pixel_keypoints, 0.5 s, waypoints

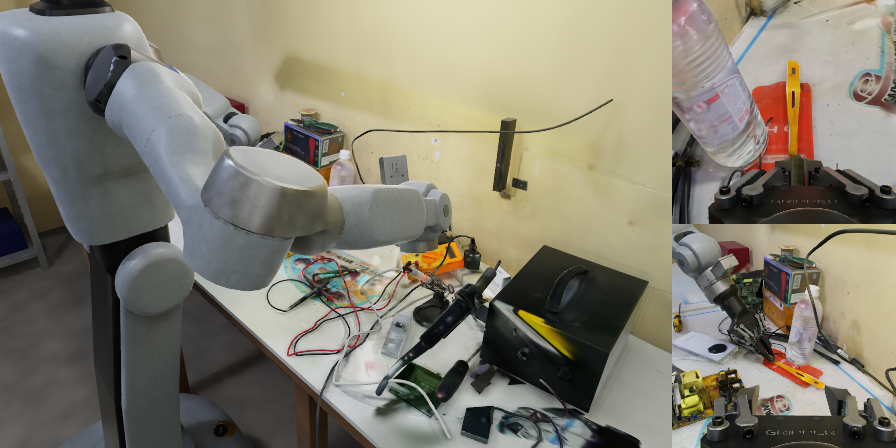R 52 -40 1030, -22 -8 97, 97 -12 21, 60. L -61 -27 1392, 65 74 19, -42 56 -71, 13. Camera 684, 0 -87 -49

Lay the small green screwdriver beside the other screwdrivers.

R542475500504474499544468501 L449438499475493496482480503
